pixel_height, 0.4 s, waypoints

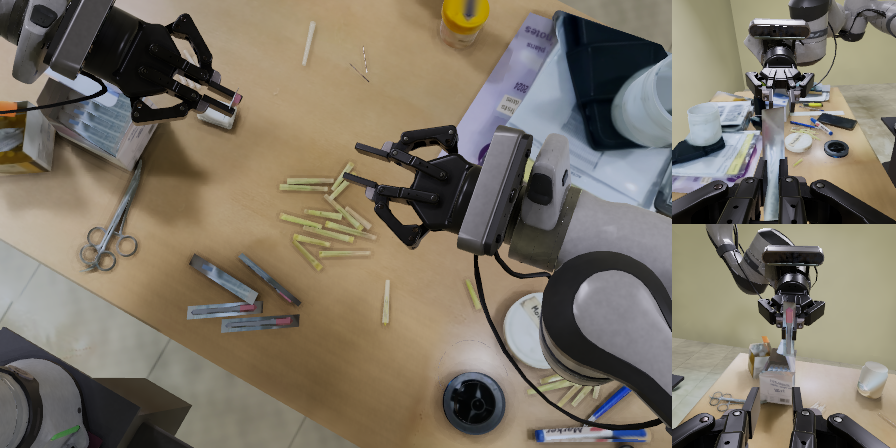R 28 792 227, -90 22 37, 36 -9 93, 30. L -120 786 297, 88 28 -38, -41 7 -91, 12. Camera 1095, 0 98 20, 100 0 0

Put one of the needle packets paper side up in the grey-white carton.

R381203290486488448501 L177130262517503547488
